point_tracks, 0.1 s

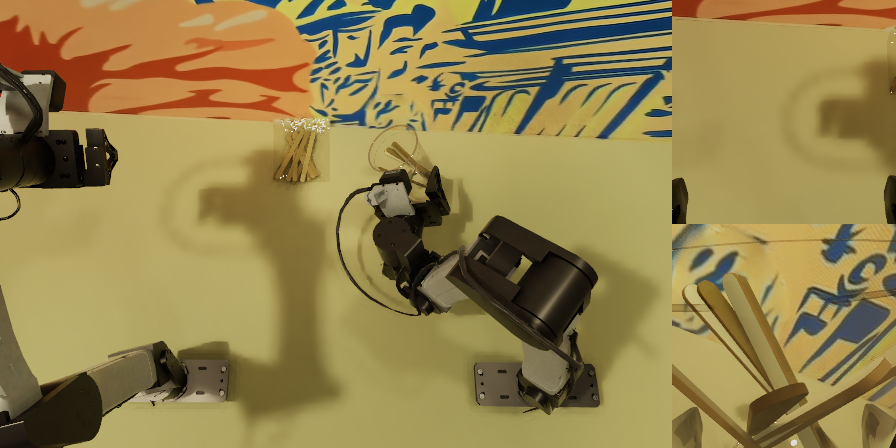R 141 -85 862, 20 -87 45, 83 -9 -55, 77. L -346 -90 628, 0 -19 98, 100 -1 -1, 98. Camera 880, -3 -32 -95
0: (405.2, 235.9, 0.808)
1: (390.1, 180.8, 0.888)
2: (439.8, 173.0, 0.835)
10: (11.1, 161.3, 0.510)
11: (117.3, 155.1, 0.627)
12: (27.5, 156.4, 0.628)

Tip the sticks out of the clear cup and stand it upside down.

0: (405.3, 235.3, 0.806)
1: (390.4, 180.3, 0.886)
2: (439.3, 172.3, 0.834)
